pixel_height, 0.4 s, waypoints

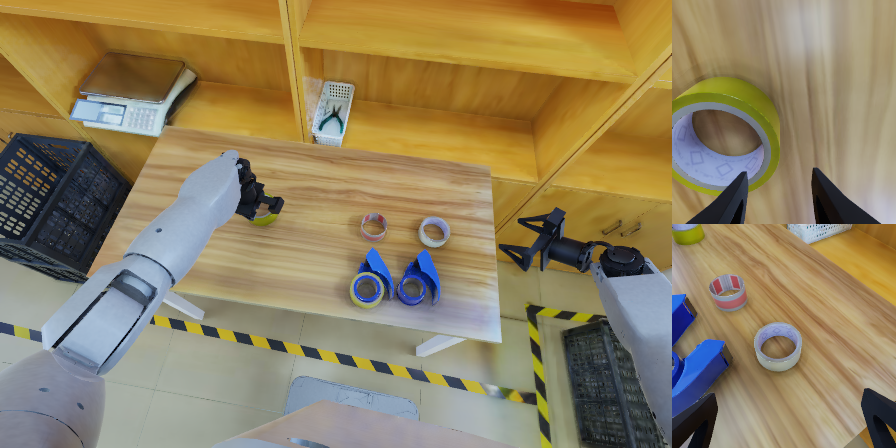R 435 734 347, -64 50 58, 68 0 74, 90. L -243 855 477, 0 100 -1, -30 -1 -95, 39. Base. Head 11 63. Camera 947, 0 89 46, 100 0 0

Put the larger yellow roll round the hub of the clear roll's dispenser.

R513235213500500500501 L250210092500499500501 E500501
